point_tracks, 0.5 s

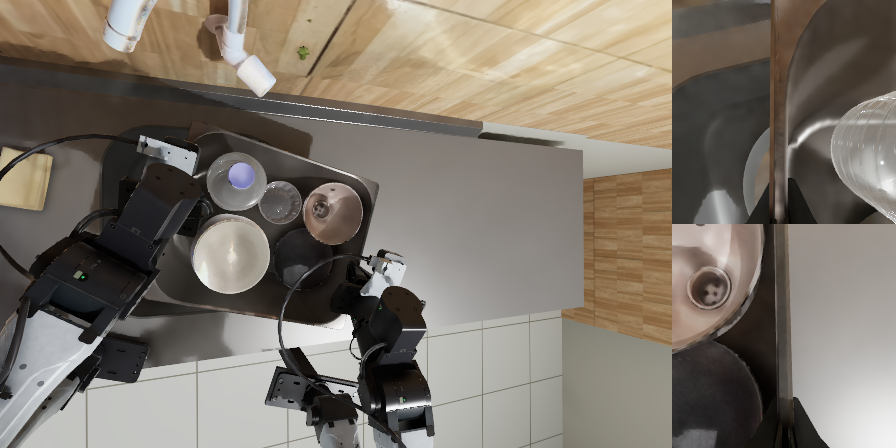R 32 84 616, -18 -58 79, 88 26 40, 4. L -249 -64 512, -13 -52 84, 92 25 29, 4. Camera 719, 35 0 -94
0: (369.5, 319.7, 0.520)
1: (347.2, 266.9, 0.611)
2: (358.2, 269.5, 0.620)
10: (151.8, 223.2, 0.411)
11: (186.6, 185.8, 0.516)
12: (170.5, 181.5, 0.509)

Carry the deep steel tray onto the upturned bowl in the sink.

0: (335.5, 291.8, 0.511)
1: (312.4, 244.3, 0.599)
2: (322.6, 244.6, 0.607)
10: (79.8, 239.0, 0.397)
11: (120.7, 193.8, 0.497)
12: (105.6, 192.6, 0.492)
